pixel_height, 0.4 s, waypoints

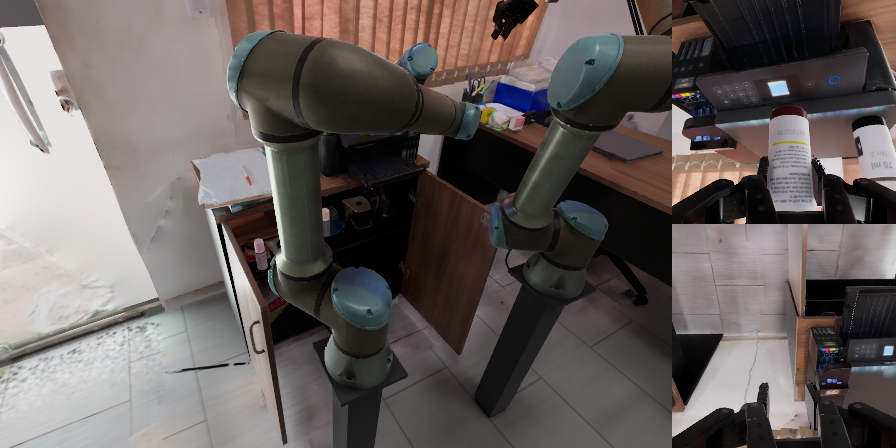R 475 178 1170, -19 91 38, -89 0 -46, 35. L 129 348 1115, -20 53 82, -97 0 -24, 37. Camera 944, 0 59 81, 100 0 0

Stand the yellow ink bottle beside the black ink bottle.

R500034765500500500501 L348098567500474500463
